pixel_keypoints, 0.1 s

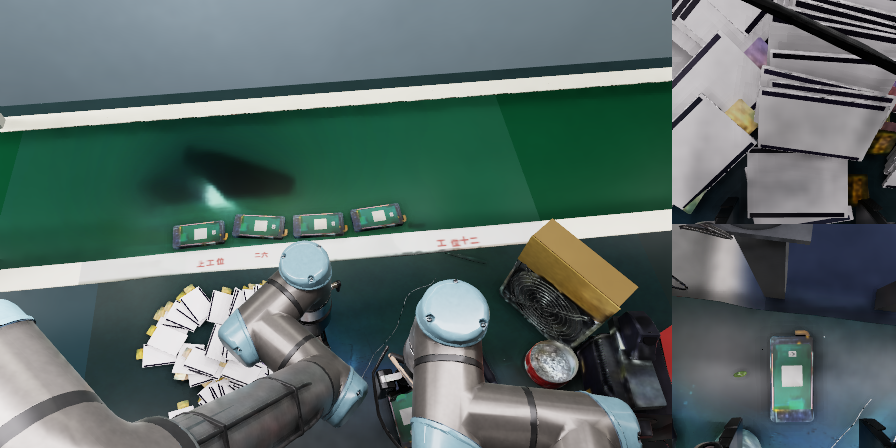R 127 257 832, 0 53 85, -98 19 -12, 79. L -45 221 1037, 0 53 85, -35 -80 49, 79. Camera 1000, 0 -53 -85

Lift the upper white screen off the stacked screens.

R592710500609734500551754500 L475632491469635491485700494
